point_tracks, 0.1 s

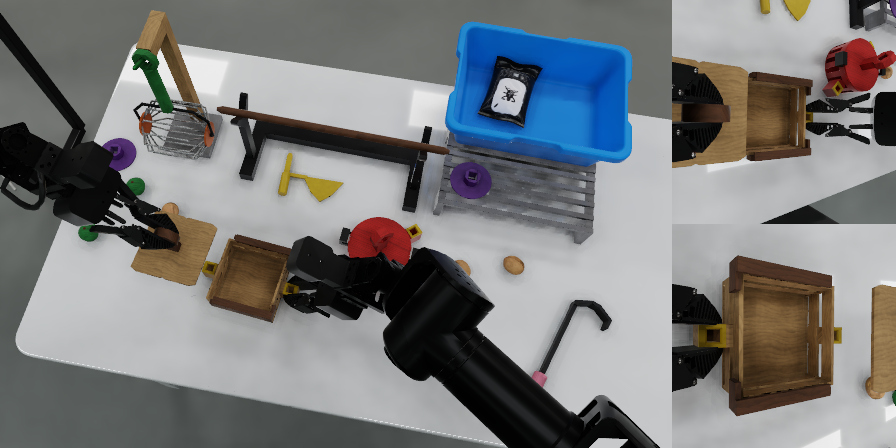R -71 112 895, -62 14 77, 27 -89 38, 20. L -257 19 818, 62 46 64, -27 89 -37, 14. Camera 896, 0 -39 -92
0: (338.5, 288.0, 0.802)
1: (289.7, 302.9, 0.887)
2: (296.9, 280.3, 0.902)
10: (94.4, 198.0, 0.741)
11: (161.8, 246.9, 0.811)
12: (170.6, 226.6, 0.824)

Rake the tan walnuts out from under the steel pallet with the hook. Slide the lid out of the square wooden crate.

0: (338.4, 288.0, 0.802)
1: (290.5, 300.2, 0.889)
2: (296.0, 282.9, 0.901)
10: (93.3, 199.5, 0.742)
11: (162.4, 244.3, 0.814)
12: (167.6, 232.5, 0.822)
